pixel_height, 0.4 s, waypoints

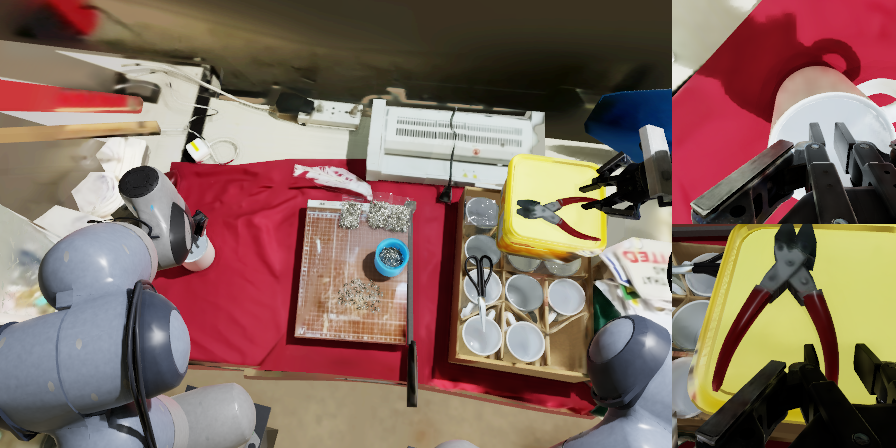R 516 974 441, -63 77 4, 5 -2 100, 35. L -334 1140 392, 0 100 0, 66 0 75, 15. Camera 1212, 0 93 37, 100 0 0

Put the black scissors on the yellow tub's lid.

R592193279500486494499 L182239130499498500501
